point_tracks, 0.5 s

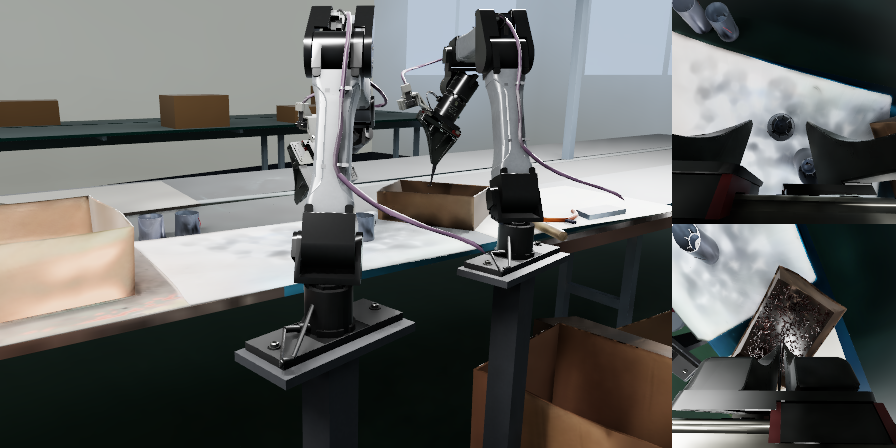R 229 -154 1391, -54 83 16, -7 -23 97, 7. L -48 -63 1230, -57 44 70, 71 -17 68, 84. Camera 331, 0 -97 -24
0: (462.8, 114.7, 1.372)
1: (434.9, 159.2, 1.378)
2: (432.3, 157.8, 1.403)
10: (346.5, 164.4, 1.146)
11: (331.0, 190.3, 1.266)
12: (294.0, 197.1, 1.195)

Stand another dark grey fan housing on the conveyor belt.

0: (462.7, 114.6, 1.372)
1: (435.6, 159.5, 1.370)
2: (431.5, 157.3, 1.411)
10: (349.7, 173.1, 1.153)
11: (333.1, 198.9, 1.271)
12: (297.3, 206.7, 1.197)
